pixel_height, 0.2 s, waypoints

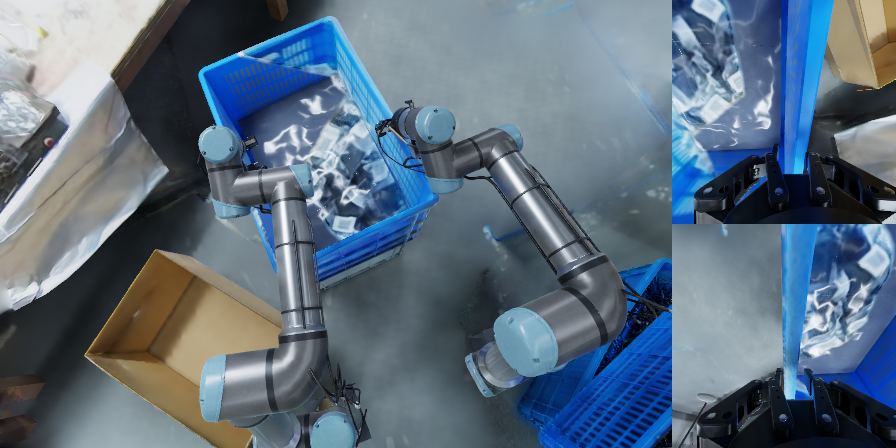R 93 1000 580, -24 82 52, -90 0 -43, 40. L -336 1001 497, -18 90 39, -91 0 -42, 39. Camera 1728, -5 96 27, 100 6 0

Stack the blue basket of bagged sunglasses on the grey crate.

R396121772501500500528 L234153774500500500528
